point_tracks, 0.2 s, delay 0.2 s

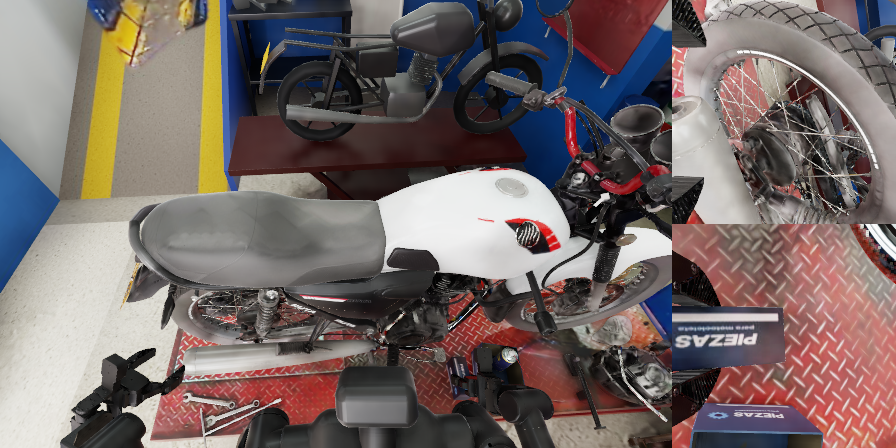R 464 565 1201, -2 24 97, 100 4 1, 51. L -481 393 965, 36 -22 91, 90 32 -28, 105. Camera 1482, -1 -63 -78
0: (476.8, 385.8, 1.085)
1: (452.7, 377.7, 1.201)
2: (472.0, 378.4, 1.202)
10: (135.4, 384.5, 0.857)
11: (189.2, 366.9, 0.948)
12: (156.8, 348.4, 0.983)

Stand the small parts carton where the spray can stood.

0: (456.2, 390.9, 1.131)
1: (436.0, 382.6, 1.247)
2: (451.8, 383.2, 1.248)
